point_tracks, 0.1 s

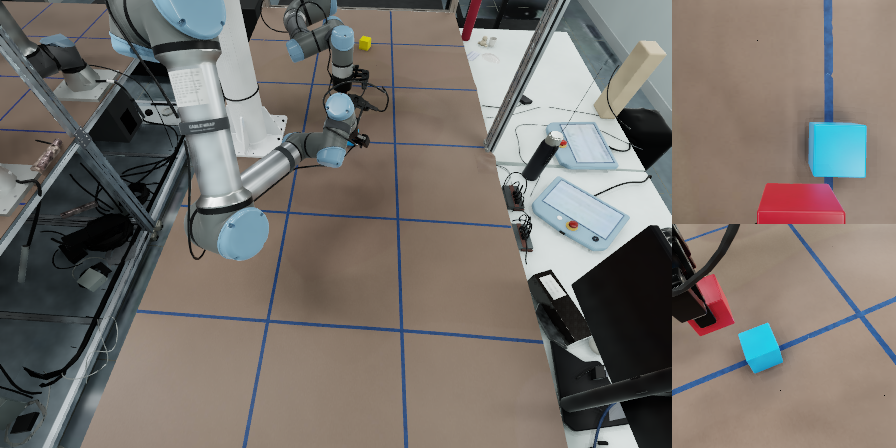R 53 -301 1244, 14 7 99, 89 42 -16, 87. L 24 -455 1399, 0 56 83, -7 82 -56, 50. Camera 1012, -1 -57 -82
0: (346.8, 129.4, 1.126)
1: (337.3, 135.1, 1.253)
2: (364.0, 146.4, 1.236)
10: (342.3, 85.8, 1.300)
11: (341.4, 117.8, 1.379)
12: (342.5, 106.7, 1.419)

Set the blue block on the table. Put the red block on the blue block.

0: (348.1, 146.9, 1.081)
1: (334.0, 150.5, 1.204)
2: (364.6, 153.4, 1.197)
10: (343.9, 91.7, 1.279)
11: (343.2, 120.6, 1.369)
12: (343.6, 115.6, 1.387)
